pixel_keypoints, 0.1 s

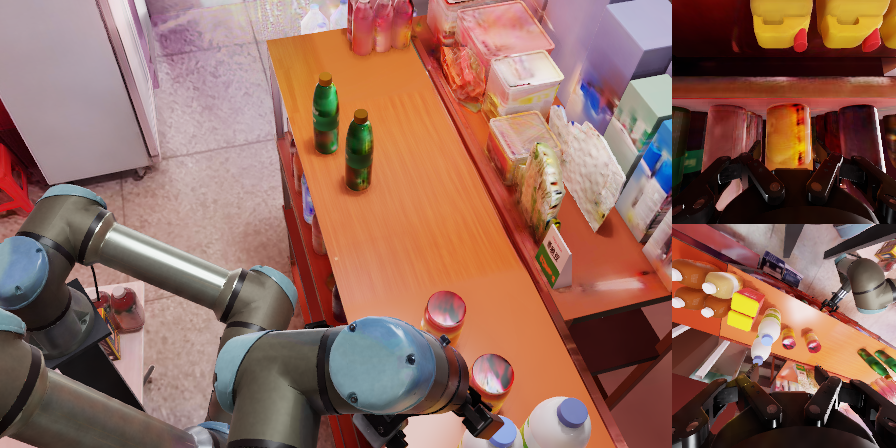R 148 192 771, 37 27 89, -62 -64 45, 88. L 34 309 1599, 94 -7 32, -25 -78 58, 87. Camera 1539, 0 -59 -80

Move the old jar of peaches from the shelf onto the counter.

L478682494518643495530703492
